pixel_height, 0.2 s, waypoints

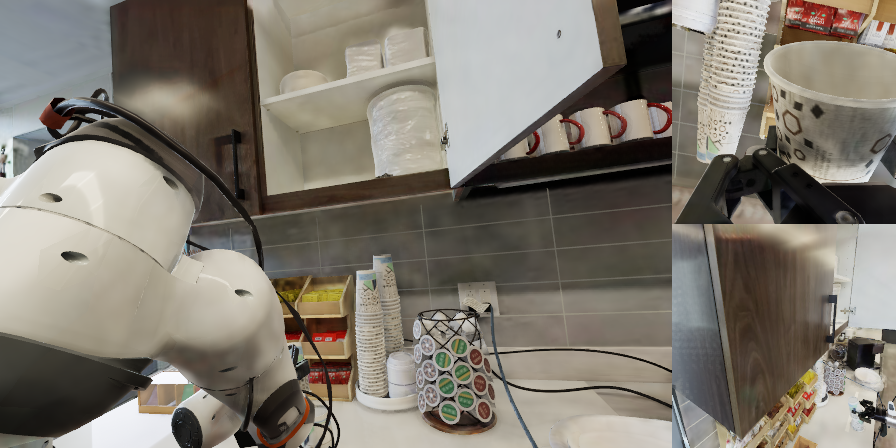R -134 272 834, 34 7 94, -93 19 32, 74. Camera 471, 1 -8 100, 100 9 0

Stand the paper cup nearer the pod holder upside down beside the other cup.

R281374186516505518501
